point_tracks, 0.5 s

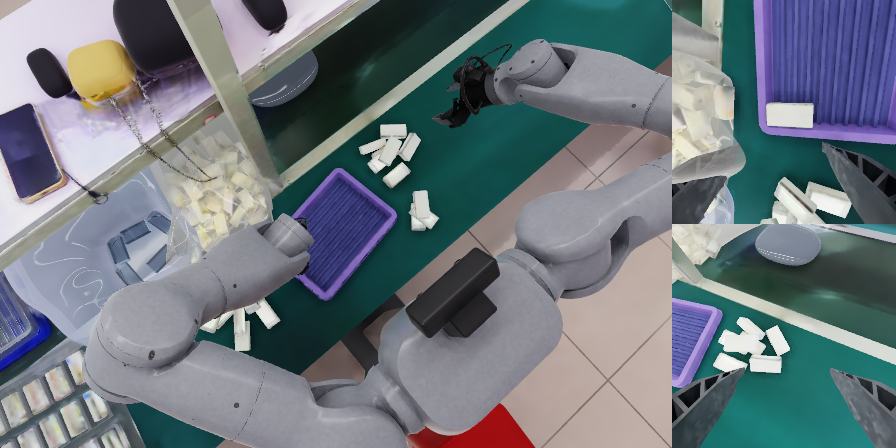R 249 -280 992, -49 -3 87, 46 -86 22, 82. L -135 67 1000, -16 9 98, 75 66 6, 81. Camera 1089, 0 -23 -97
0: (483.8, 91.4, 0.887)
1: (434.2, 121.5, 0.980)
2: (451.8, 86.5, 1.003)
10: (279.9, 251.3, 0.882)
11: (294.9, 266.6, 1.003)
12: (262.2, 238.4, 0.997)

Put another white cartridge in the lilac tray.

10: (274.5, 247.9, 0.897)
11: (295.1, 264.5, 1.015)
12: (263.1, 236.0, 1.018)
